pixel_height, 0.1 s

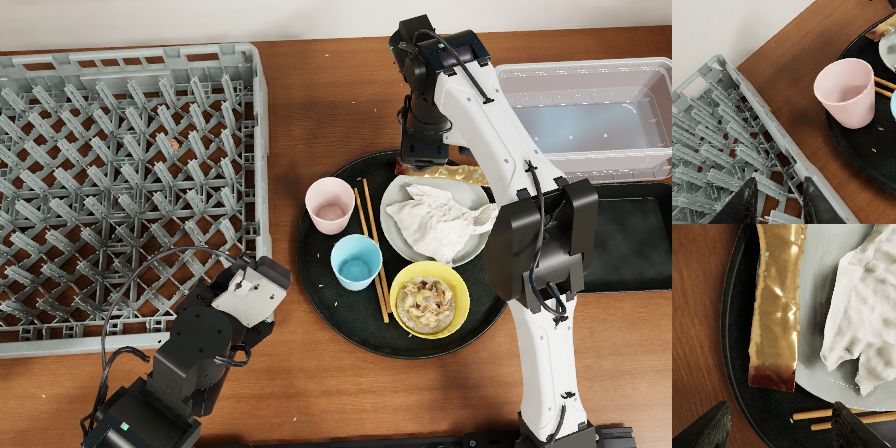R 128 788 431, 1 100 5, -7 5 -100, 48. L -113 676 211, 22 41 89, 79 45 -41, 23. Camera 885, 0 93 37, 100 0 0

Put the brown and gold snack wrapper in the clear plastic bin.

R420152101501505501501 L248265209500500500499
